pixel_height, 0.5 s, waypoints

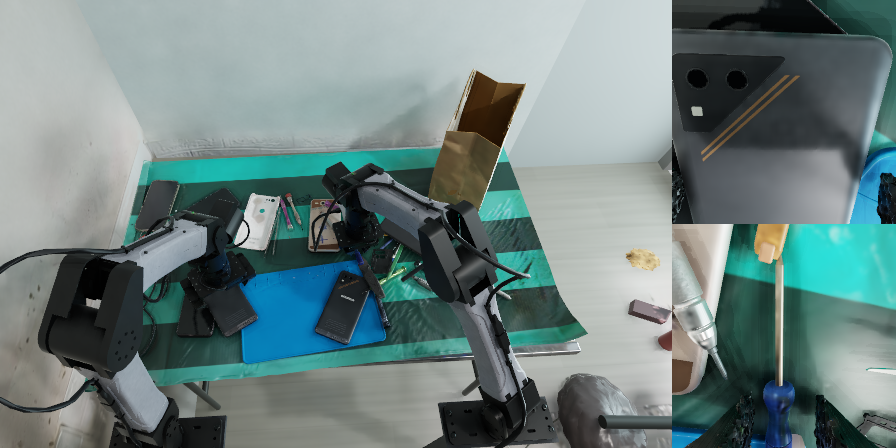R 52 851 498, 1 100 0, 96 -1 29, 32. L -246 841 385, -7 100 -1, 81 6 59, 94. Camera 864, 0 83 56, 100 0 0

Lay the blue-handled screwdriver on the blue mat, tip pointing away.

R357251011500500500499 L223294020499500500501
